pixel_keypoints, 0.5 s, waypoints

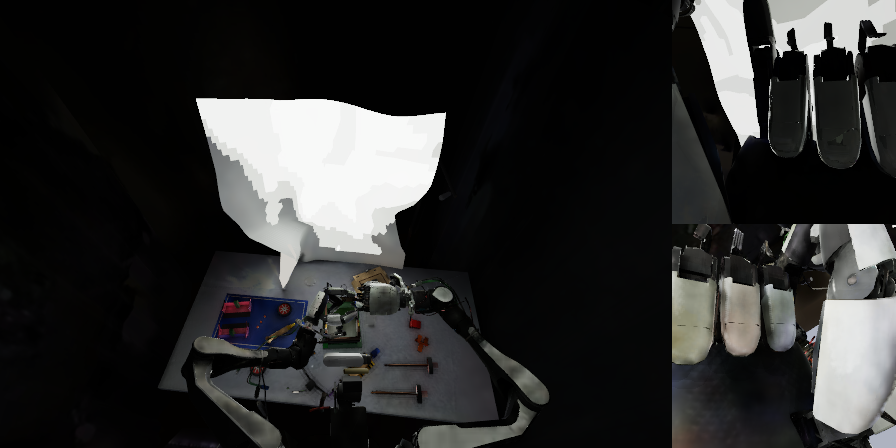R 87 252 971, -48 63 61, 86 21 46, 7, tips 44 88 66, 46 55 72, 26 76 6, 41 75 -7, 54 72 -21. L 55 262 983, 79 -37 -48, -7 -84 54, 43, tips 45 -104 69, 44 -36 72, 25 -71 7, 30 -78 -18, 50 -69 -22. Camera 1209, 1 -64 -77

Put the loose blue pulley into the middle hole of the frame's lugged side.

R548588500524615502529617498t500500500i500500500 L493632508521608507523631512t500502500i500499500
